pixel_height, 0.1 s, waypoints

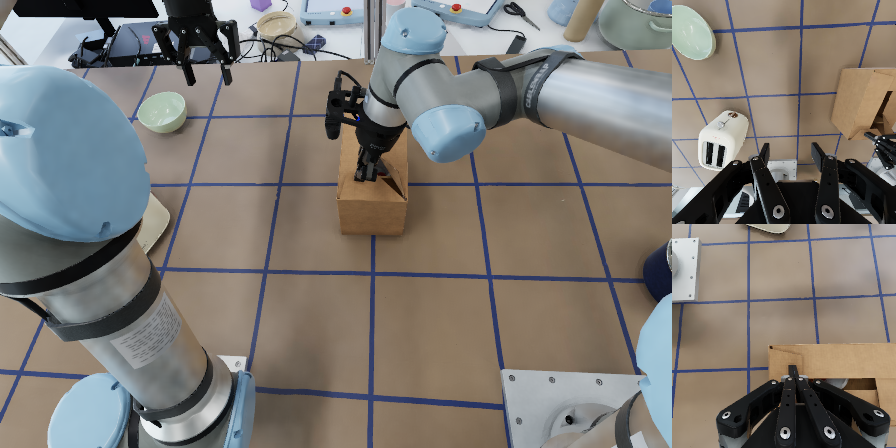R -1 601 448, -25 97 1, 8 1 100, 0. L -270 452 570, -3 95 -30, 100 0 -9, 67. Camera 775, -7 87 49, 100 8 0

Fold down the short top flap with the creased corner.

R365170187500500500499 L210081323500499500499
